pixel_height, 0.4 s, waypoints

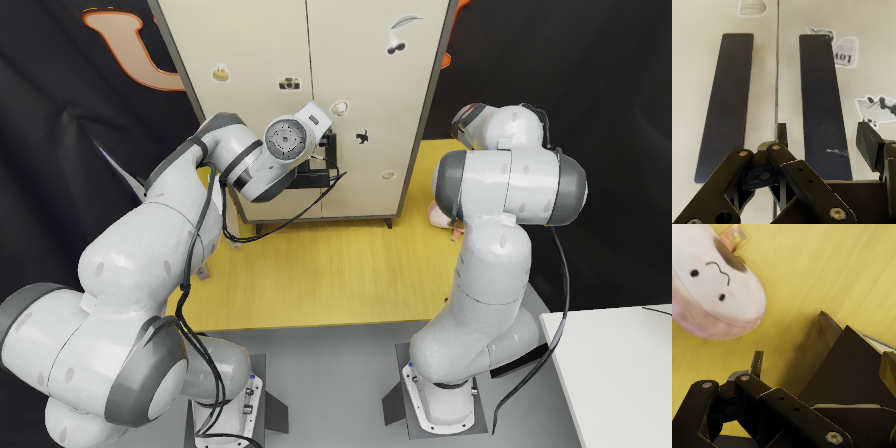R 367 1021 700, -30 95 2, -83 -25 -49, 87. L -92 757 659, -2 76 65, -100 0 -3, 57. Camera 1313, -1 87 49, 100 1 0

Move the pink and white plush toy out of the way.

R459189263501484498501 L298148575500499499501
